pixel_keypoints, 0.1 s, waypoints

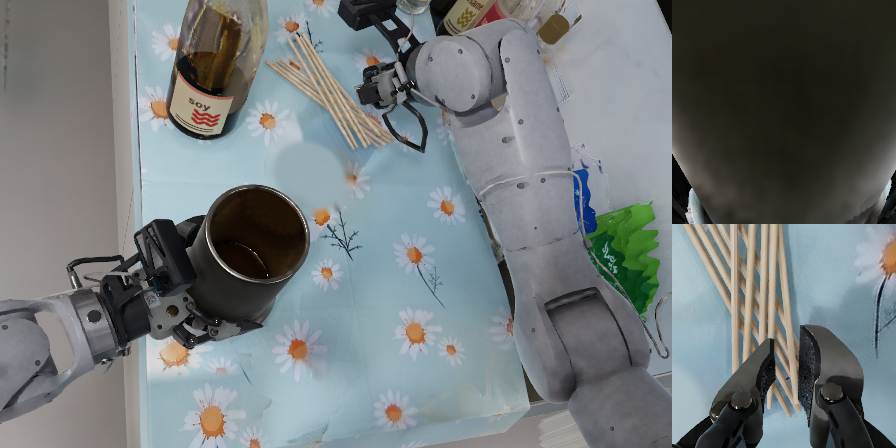R 40 -188 864, -49 -8 87, 80 -43 42, 13. L -112 54 700, 82 -32 47, 45 86 -21, 119. Camera 698, 35 -39 -85

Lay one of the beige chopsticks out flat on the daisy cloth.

R583273515525309515539296513 L300630497430655499377489501
